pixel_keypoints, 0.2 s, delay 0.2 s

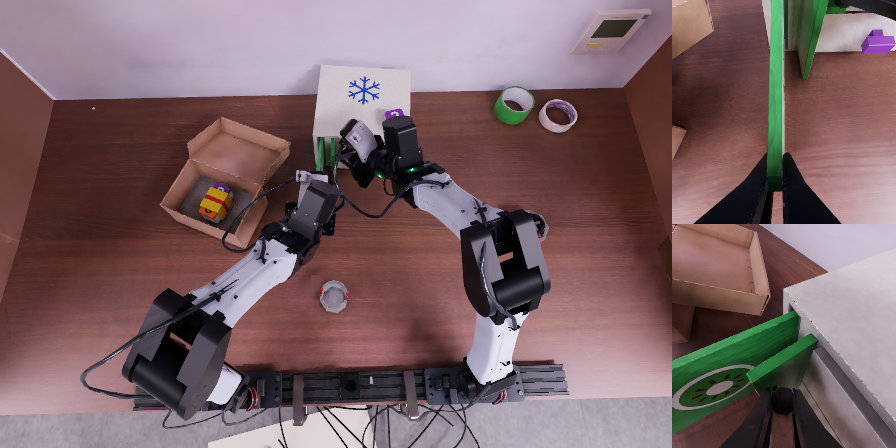R 17 -155 885, -70 -26 66, 56 -77 30, 15. L -48 -40 862, 5 -35 93, 100 8 -3, 6. Camera 894, 0 -36 -93

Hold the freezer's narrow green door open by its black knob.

R548411500505404502509394498 L473493505483466504475465504
